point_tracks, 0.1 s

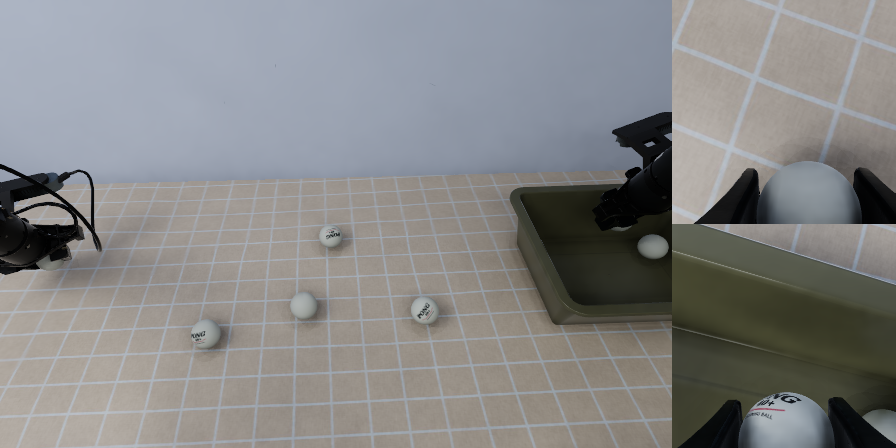R 426 -12 626, 6 39 92, 94 -34 8, 38. L -455 52 657, -16 30 94, 92 -29 25, 38. Camera 537, -2 -70 -71
0: (671.0, 176.4, 0.515)
1: (600.1, 222.3, 0.623)
2: (634.1, 209.3, 0.628)
10: (5.8, 236.2, 0.544)
11: (70.3, 250.8, 0.665)
12: (30.2, 262.2, 0.650)

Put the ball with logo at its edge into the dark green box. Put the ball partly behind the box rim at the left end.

0: (664.0, 189.9, 0.538)
1: (599.7, 231.2, 0.647)
2: (630.6, 219.8, 0.650)
10: (5.6, 238.9, 0.552)
11: (66.6, 252.5, 0.672)
12: (29.8, 263.3, 0.658)
